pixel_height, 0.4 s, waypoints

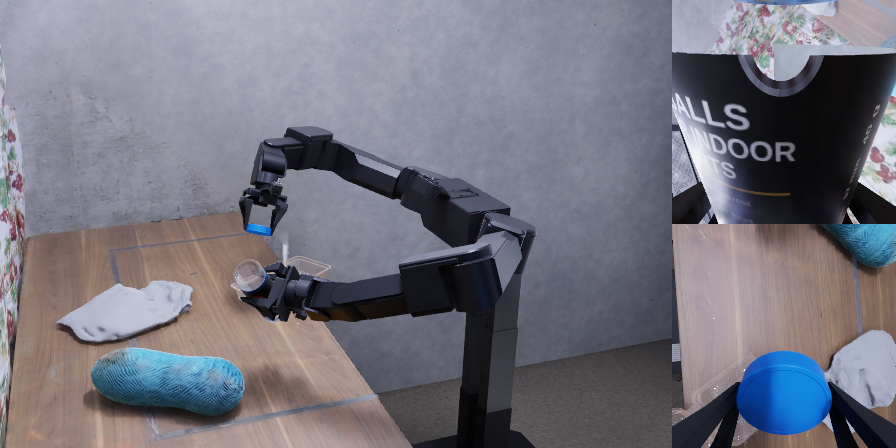R -194 652 1756, -17 85 -49, -91 -32 -25, 64. L -176 656 1417, -92 -1 39, -30 64 -71, 60. Base. Camera 888, 0 34 94, 100 0 0

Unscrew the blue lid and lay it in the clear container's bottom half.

R259230224504528483459 L259286241472502513459 B500500500
